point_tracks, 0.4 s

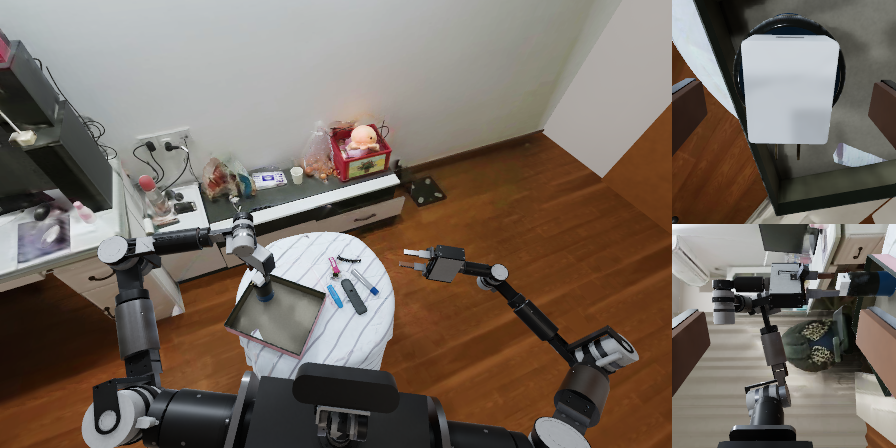R 224 111 1047, -99 -15 7, -3 62 78, 62. L -269 174 1138, -3 63 78, 82 46 -34, 68. Camera 1165, 3 -62 -78
0: (443.5, 264.4, 1.038)
1: (408.4, 251.5, 1.015)
2: (403.3, 265.2, 1.079)
10: (253.4, 254.6, 1.045)
11: (268.6, 280.2, 1.123)
12: (249.9, 267.2, 1.153)

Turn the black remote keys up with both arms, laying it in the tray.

0: (443.4, 264.4, 1.038)
1: (408.3, 251.5, 1.015)
2: (403.2, 265.2, 1.079)
10: (251.4, 246.8, 1.009)
11: (267.8, 274.0, 1.088)
12: (247.4, 260.0, 1.119)
